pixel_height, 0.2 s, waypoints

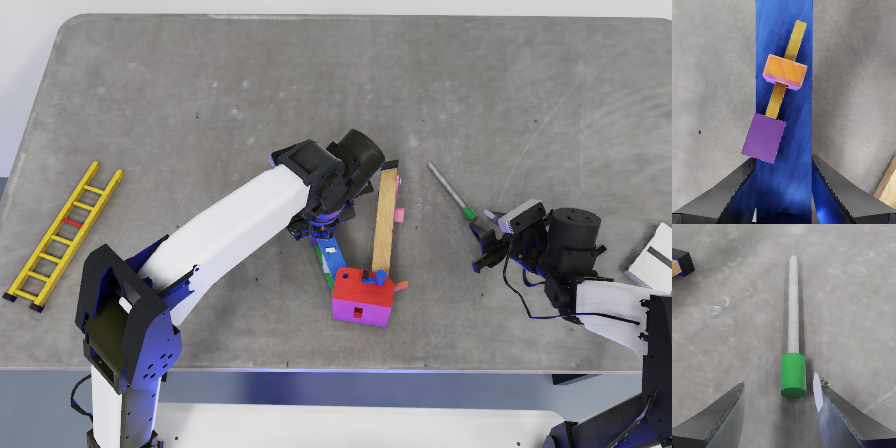R 251 798 364, -45 56 69, 84 2 53, 35. L -30 729 342, -8 96 28, 93 -3 37, 26. Camera 839, 0 91 41, 100 0 0

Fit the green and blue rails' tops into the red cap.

R483219032501504497499 L314217110501501503474
